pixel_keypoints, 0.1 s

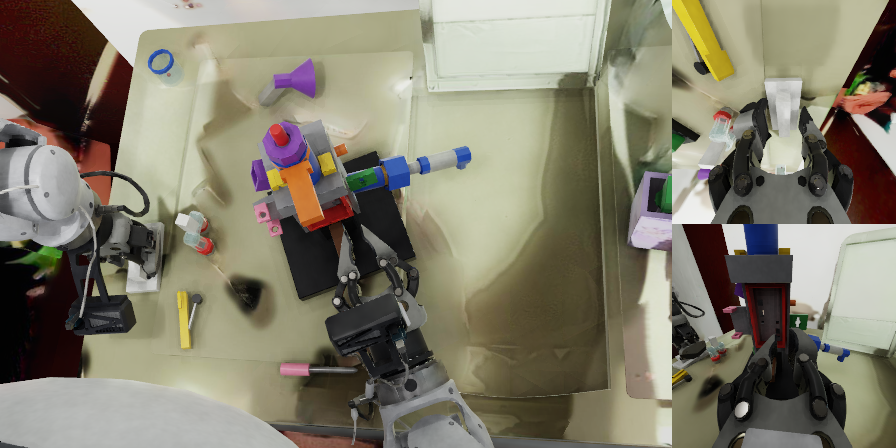R 21 12 772, -35 -93 13, 93 -36 -8, 14. L -257 42 946, 23 33 92, -97 9 21, 39. Camera 847, -23 -33 -92

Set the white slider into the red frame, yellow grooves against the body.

R561677500503526500537507500 L252504500281551501325546499
